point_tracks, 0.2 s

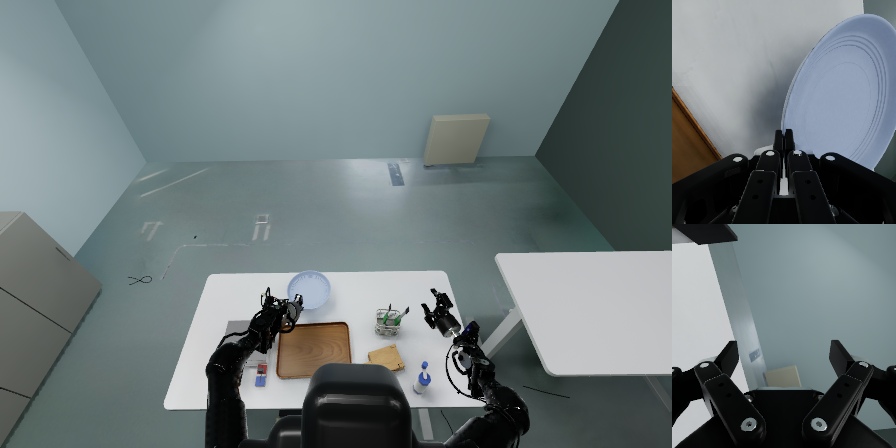R 365 288 1172, -33 -61 72, 23 -80 -56, 88. L -151 363 1262, 20 18 96, 27 -96 12, 4. Camera 1239, -2 -69 -72
0: (445.4, 321.7, 1.085)
1: (421.9, 304.9, 1.202)
2: (433.0, 287.1, 1.141)
10: (291.3, 311.4, 1.147)
11: (301.7, 305.6, 1.264)
12: (300.2, 311.2, 1.261)

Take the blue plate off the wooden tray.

10: (293.2, 312.1, 1.166)
11: (303.0, 306.7, 1.283)
12: (301.7, 311.3, 1.280)
